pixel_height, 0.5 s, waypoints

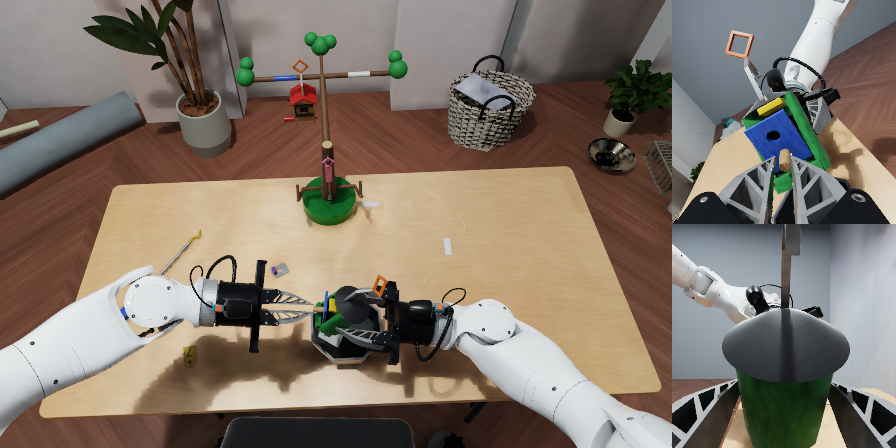R 4 784 359, -98 -20 4, 4 0 100, 56. L -50 772 362, 97 25 5, -9 49 -87, 8. Camera 974, -1 82 57, 100 1 0

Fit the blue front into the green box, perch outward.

R343315191500499501460 L310312201503496519492
